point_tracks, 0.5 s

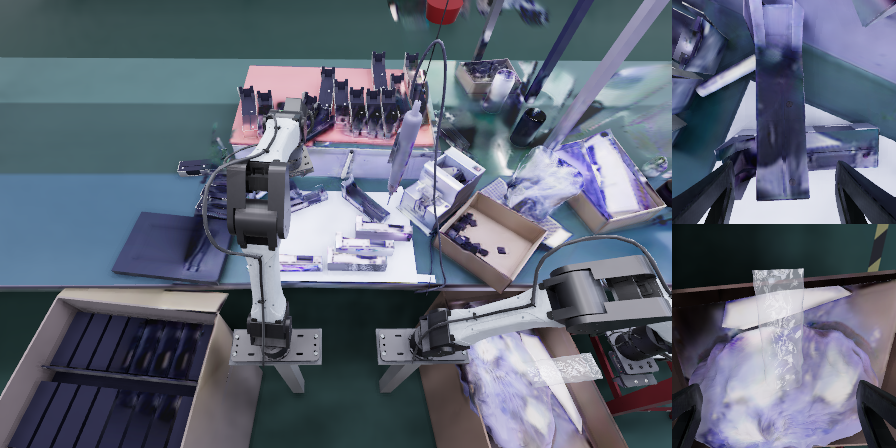R 635 308 804, 11 53 84, 9 84 -54, 98. L -128 -132 948, -15 31 94, 92 -30 24, 63. Camera 843, 1 -54 -84
0: (639.8, 343.4, 0.703)
1: (594.8, 330.5, 0.835)
2: (620.7, 382.9, 0.772)
10: (290.5, 154.5, 0.835)
11: (303.9, 172.3, 0.958)
12: (275.0, 180.2, 0.938)

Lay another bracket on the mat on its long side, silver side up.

0: (639.8, 343.3, 0.703)
1: (594.8, 330.3, 0.835)
2: (620.8, 383.0, 0.772)
10: (289.4, 153.7, 0.836)
11: (302.5, 170.5, 0.960)
12: (273.4, 178.6, 0.939)
